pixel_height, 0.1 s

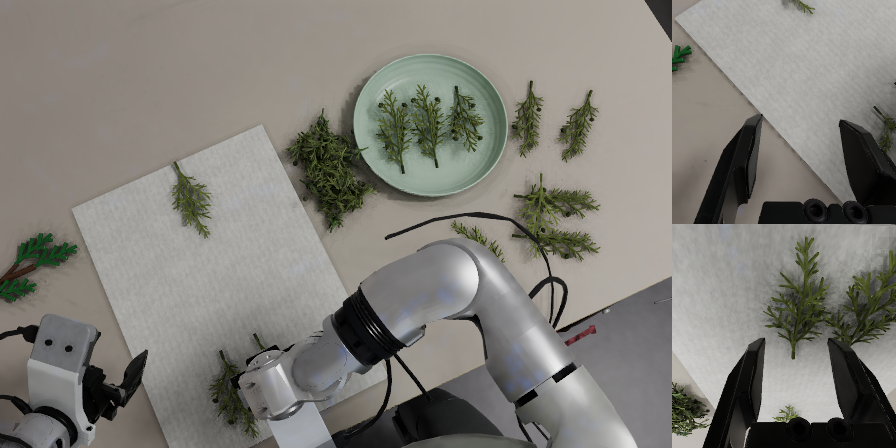R -72 885 98, -10 98 19, -88 0 -47, 42. L -234 838 117, 26 67 69, 94 -1 -34, 51. Camera 926, 0 96 29, 100 0 0

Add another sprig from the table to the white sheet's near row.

R279363060498502498501 L119348088500500500501
